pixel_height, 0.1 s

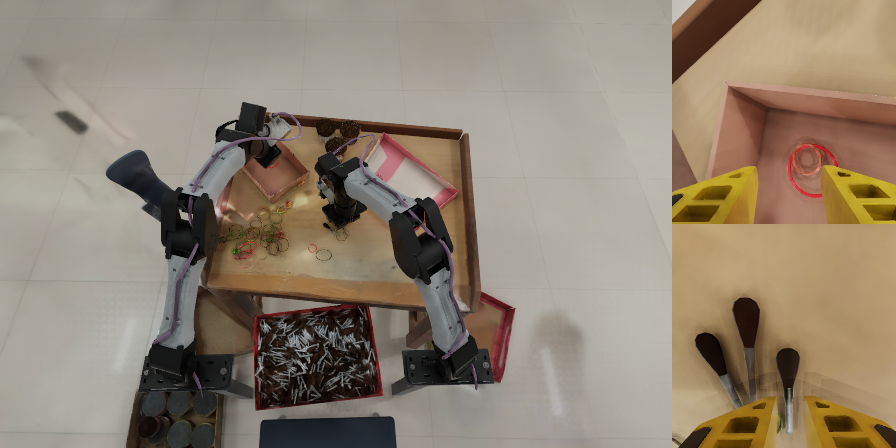R 38 947 489, -1 100 1, 85 1 53, 13. L -179 900 706, 15 81 57, 74 29 -60, 33. Camera 970, 2 89 46, 100 -2 0

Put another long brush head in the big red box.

R343227004496501497498 L267143102503499500499
